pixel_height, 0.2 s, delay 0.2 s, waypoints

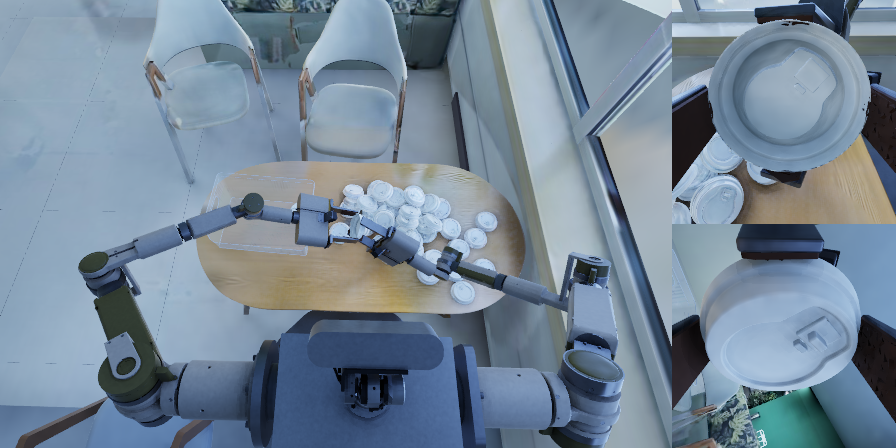R 54 1006 469, -85 -37 37, 39 -92 -4, 79. L 38 1001 469, 94 34 -1, -1 1 -100, 80. Camera 1268, -1 90 43, 100 1 0

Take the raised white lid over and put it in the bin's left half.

R358228262500500499464 L353227267500501501460
